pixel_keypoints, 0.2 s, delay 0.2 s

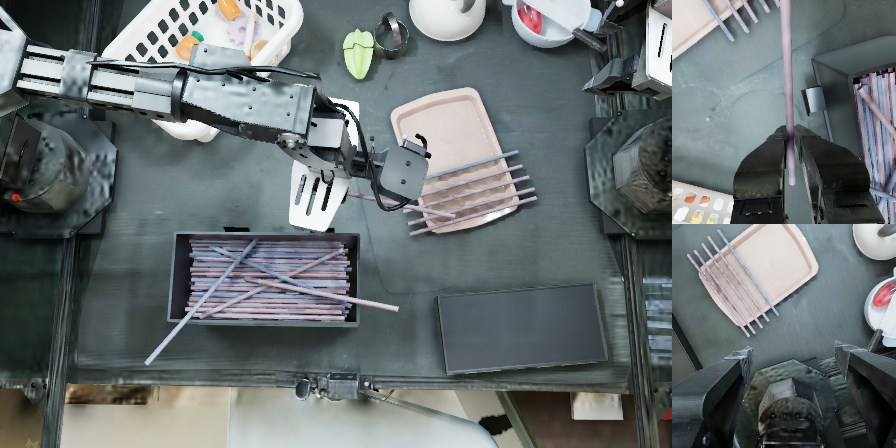R 289 -182 602, -31 10 95, 28 -94 19, 62. L -1 -44 693, 18 25 95, -25 95 -20, 2. Camera 838, -3 -21 -98

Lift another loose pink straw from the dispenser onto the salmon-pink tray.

R858178500753303500767206500 L523369549534429543535411542
